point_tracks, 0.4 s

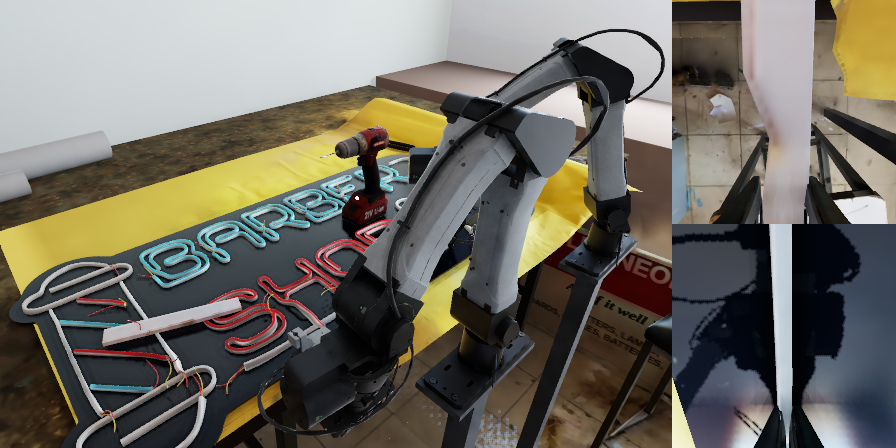R 251 37 984, 3 85 52, -66 -38 65, 6. L 1 267 620, -21 68 70, 75 -35 56, 23. Camera 571, 0 -85 -52
0: (455.2, 192.4, 0.921)
1: (454.1, 242.9, 0.976)
2: (444.4, 238.2, 0.993)
10: (357.7, 378.4, 0.535)
11: (348.2, 406.9, 0.632)
12: (325.0, 425.1, 0.608)

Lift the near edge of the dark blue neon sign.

0: (455.4, 183.8, 0.915)
1: (453.1, 235.1, 0.969)
2: (445.6, 231.7, 0.982)
10: (357.4, 378.4, 0.535)
11: (342.0, 411.7, 0.625)
12: (331.2, 420.1, 0.614)
